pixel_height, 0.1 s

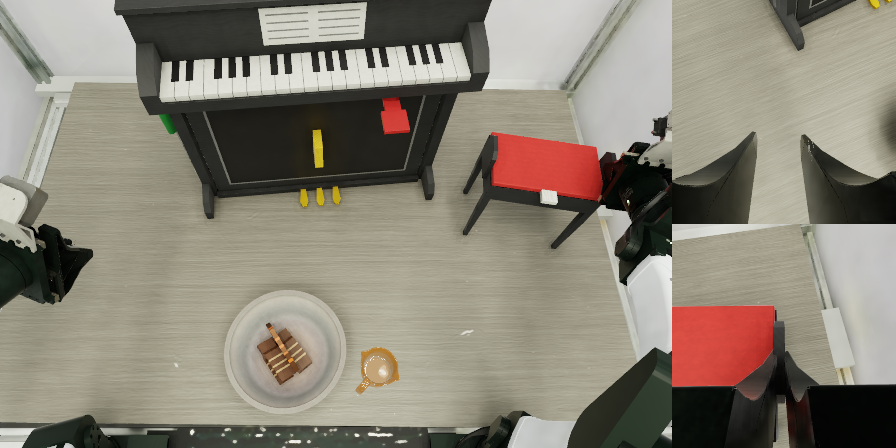R 446 628 403, 14 33 93, 99 2 -15, 7. L -338 581 241, 30 51 81, 93 2 -36, 35. Camera 826, 1 90 43, 100 -2 0

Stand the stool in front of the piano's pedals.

R622156228509499497493 L077245247499507498500
